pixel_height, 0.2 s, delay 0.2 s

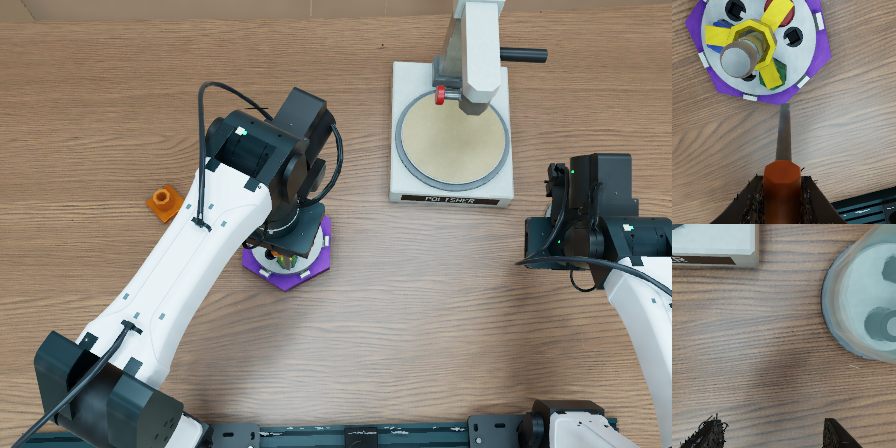R 304 779 246, 3 95 31, 100 -2 -3, 42. L -66 712 229, 1 100 -2, 94 -1 -33, 14. Camera 903, 1 94 33, 100 -1 0

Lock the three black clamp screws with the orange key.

R547243124500500500499 L303204191504443500486
